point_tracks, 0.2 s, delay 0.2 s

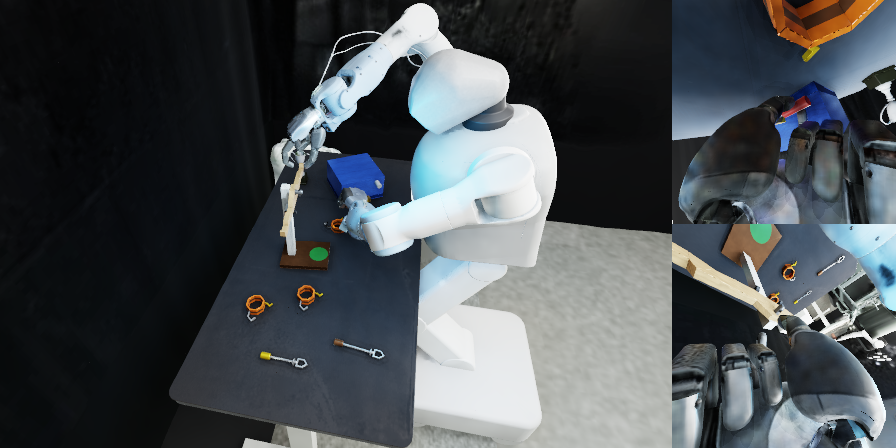R -108 -172 1137, -7 92 39, 99 11 -7, 32, tips -54 -73 198, -50 -110 198, -27 -76 98, -7 -80 92, 11 -87 83. L 63 -81 1484, -22 16 96, -29 -95 10, 12, tips -43 86 193, -44 107 193, -22 76 100, -3 78 94, 16 85 83. Camera 973, 0 -74 -67
0: (300.7, 123.1, 1.090)
1: (290.4, 164.2, 1.139)
2: (307.8, 165.9, 1.135)
3: (-0.054, -0.073, 0.198)
4: (-0.050, -0.110, 0.198)
5: (-0.027, -0.076, 0.098)
6: (-0.007, -0.080, 0.092)
7: (0.011, -0.087, 0.083)
10: (361.3, 195.4, 1.369)
11: (351.3, 198.9, 1.486)
12: (353.7, 206.7, 1.483)
13: (-0.043, 0.086, 0.193)
14: (-0.044, 0.107, 0.193)
15: (-0.022, 0.076, 0.100)
16: (-0.003, 0.078, 0.094)
17: (0.016, 0.085, 0.083)

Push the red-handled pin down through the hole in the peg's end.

0: (300.8, 123.1, 1.090)
1: (290.1, 164.1, 1.139)
2: (308.2, 166.0, 1.135)
10: (359.1, 195.9, 1.367)
11: (349.6, 200.9, 1.483)
12: (351.2, 205.9, 1.481)
